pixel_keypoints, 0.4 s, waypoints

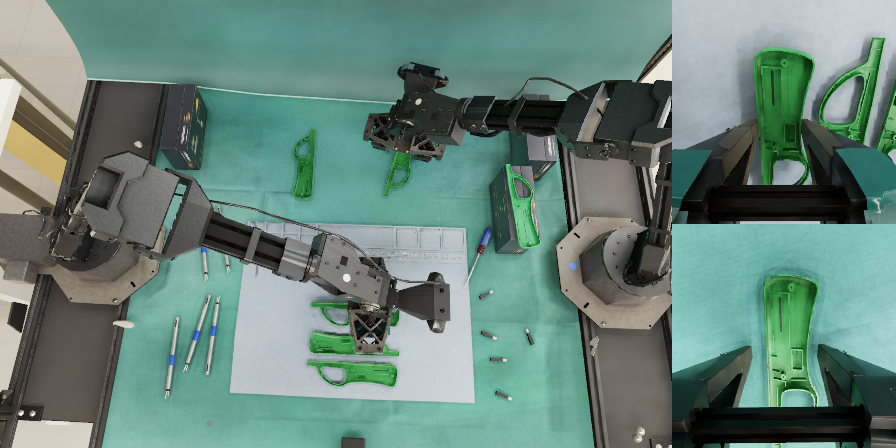R 135 -149 980, 7 13 99, 96 27 -10, 49. L 55 156 857, 2 34 94, -4 94 -33, 30. Camera 890, 0 -33 -94

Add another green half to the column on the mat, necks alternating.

R572362502549383502585397501 L534615509530650510530617506
